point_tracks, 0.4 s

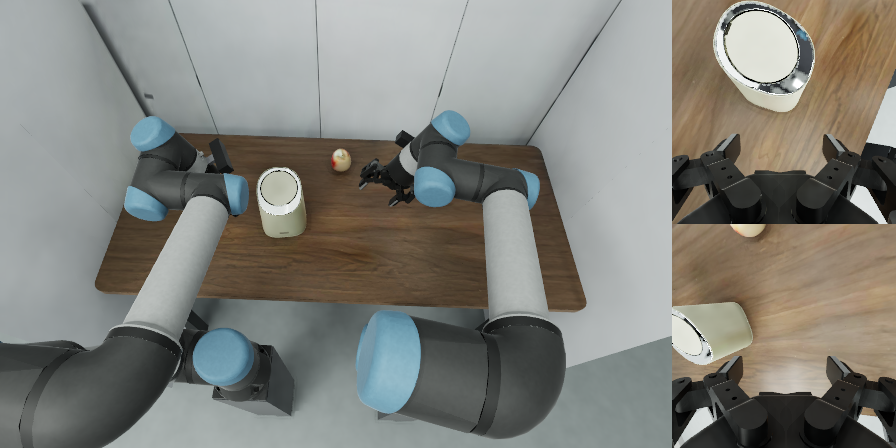R 106 -78 983, -44 40 80, 86 45 25, 85. L -269 -62 981, 32 40 86, 40 77 -50, 85. Camera 1010, 1 -50 -87
0: (403.7, 170.5, 0.887)
1: (359.8, 184.6, 0.970)
2: (393.2, 203.6, 0.996)
10: (203.7, 176.9, 0.877)
11: (237.8, 215.4, 0.954)
12: (227.3, 185.6, 1.007)

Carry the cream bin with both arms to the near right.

0: (364.3, 176.4, 1.009)
1: (320.0, 189.7, 1.049)
2: (346.6, 202.9, 1.114)
10: (209.8, 187.6, 0.985)
11: (244.2, 220.7, 1.051)
12: (242.6, 190.4, 1.103)
